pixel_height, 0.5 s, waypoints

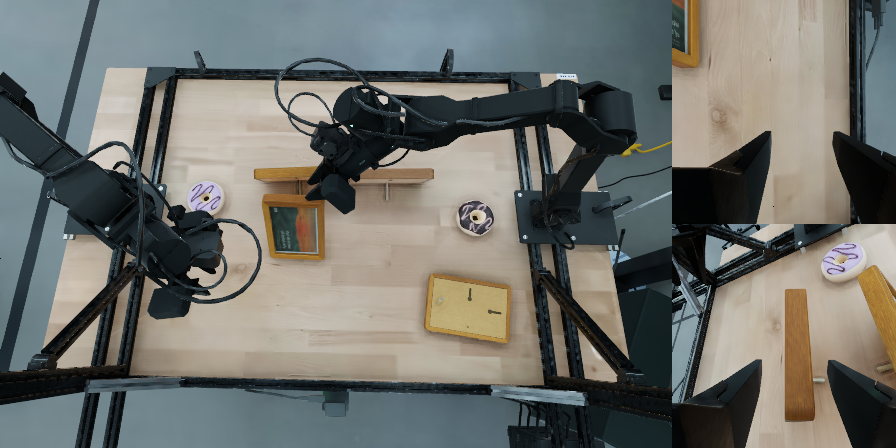R -50 699 289, -74 61 -28, 4 47 88, 41. L -234 710 118, 32 90 -30, -4 -31 -95, 38. Camera 884, -1 95 30, 100 1 0

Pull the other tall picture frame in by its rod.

R313184198500500500501 L207281173500500500501
